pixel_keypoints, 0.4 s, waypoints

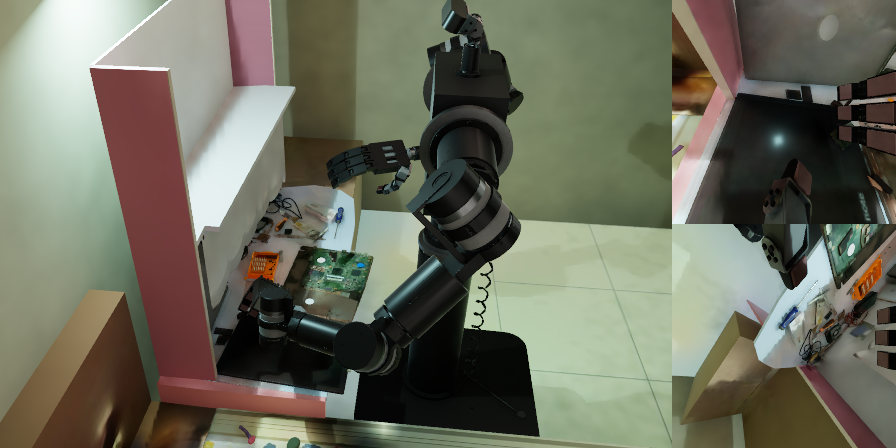R 121 -139 2299, -40 91 -13, -88 -34 33, 117, tips -36 85 166, 67 209 226, 63 236 201, 63 256 169. L -201 311 1855, 43 52 74, 76 23 -60, 88, tips -28 -96 158, 2 -187 192, -3 -211 168, -4 -229 137. Camera 1361, 0 -83 -56

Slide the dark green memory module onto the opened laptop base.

R546399500549451501517435499t501501499i500500500m500500500r500500500 L410632501443667503420649500t501499499i499501500m500500500r500500500
